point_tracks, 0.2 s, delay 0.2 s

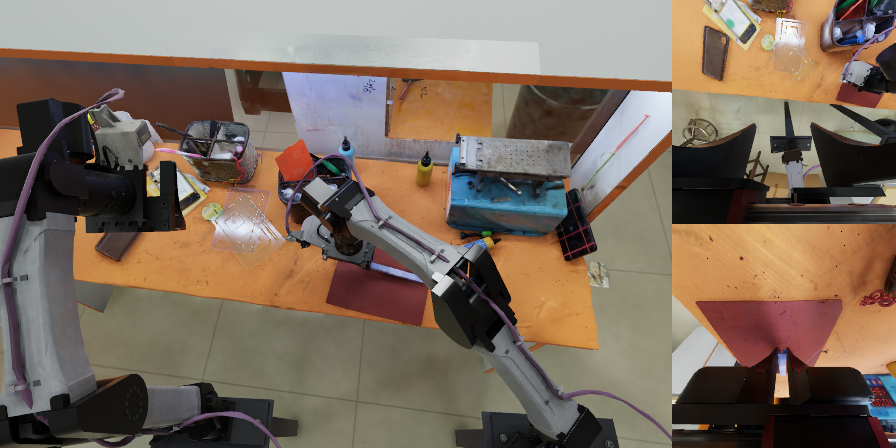R 64 86 881, 5 45 89, 27 -86 42, 13. L -291 -4 646, 11 -1 99, 99 -2 -11, 87. Camera 854, -8 -45 -89
0: (366.4, 240.5, 0.775)
1: (363.6, 270.3, 0.874)
2: (367.2, 256.7, 0.888)
10: (102.5, 221.8, 0.526)
11: (185.9, 221.2, 0.640)
12: (122.7, 222.3, 0.651)

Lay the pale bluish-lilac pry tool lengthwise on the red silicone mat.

0: (366.2, 242.0, 0.781)
1: (364.3, 268.8, 0.884)
2: (366.6, 260.5, 0.892)
10: (102.5, 221.8, 0.526)
11: (185.9, 221.1, 0.639)
12: (122.7, 222.2, 0.651)
